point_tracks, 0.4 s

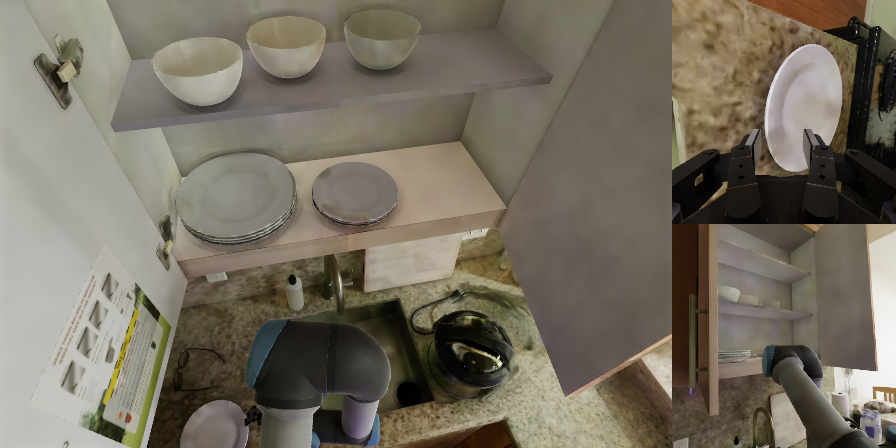R -244 595 1102, -70 58 42, -68 -34 -66, 38. Camera 1455, 0 -65 -76
0: (280.6, 405.5, 1.052)
1: (263.3, 420.3, 1.121)
2: (247.5, 420.6, 1.083)

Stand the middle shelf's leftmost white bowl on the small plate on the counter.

0: (282.6, 404.0, 1.045)
1: (265.2, 419.0, 1.115)
2: (249.3, 419.2, 1.077)
